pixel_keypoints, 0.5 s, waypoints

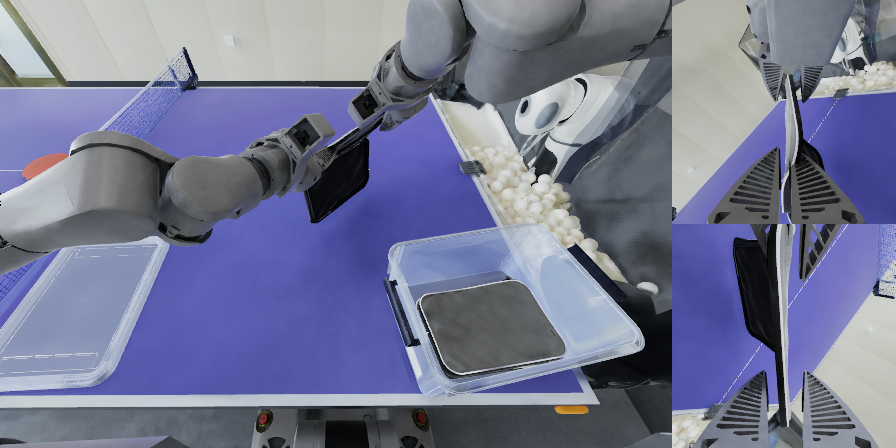R 90 -238 592, -8 -10 99, -58 -80 -13, 47. L -14 -165 556, 40 -42 81, 61 78 11, 12. Base. Head 0 49. Camera 650, 0 -66 -75

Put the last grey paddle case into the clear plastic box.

R573216334558299368540258372 L468394467503384470497372474 B500500500
